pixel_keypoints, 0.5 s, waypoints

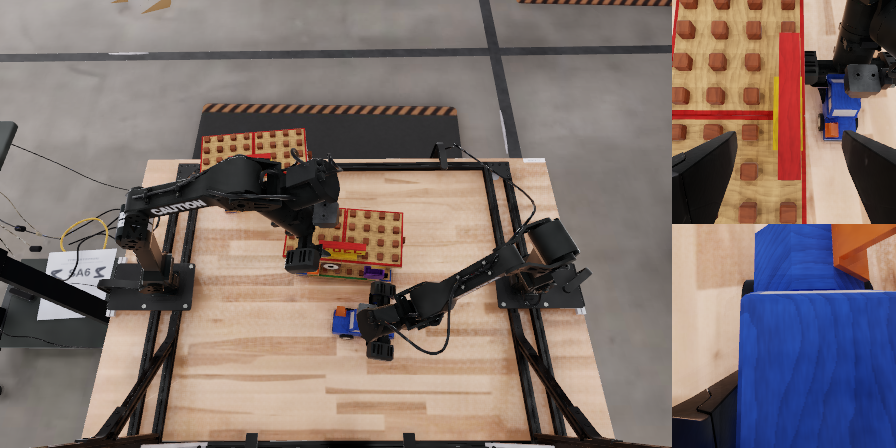R 75 247 998, -47 32 82, 10 -91 41, 56. L -18 30 793, 52 39 76, -9 91 -41, 56. Camera 1050, -1 -42 -91

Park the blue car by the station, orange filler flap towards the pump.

R559639500529677497531622503 L454485500489551498493494501
